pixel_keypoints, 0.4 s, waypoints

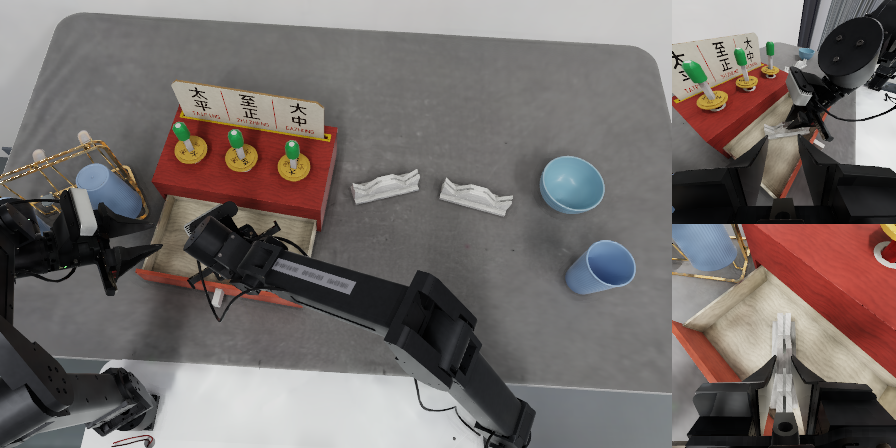R -194 43 870, -35 -11 93, 82 -52 25, 20. L -297 21 760, 79 -14 60, 45 79 -40, 38. Camera 876, 2 -38 -92

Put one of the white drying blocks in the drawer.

R405552500388540502401529498 L231540500321544499309496501
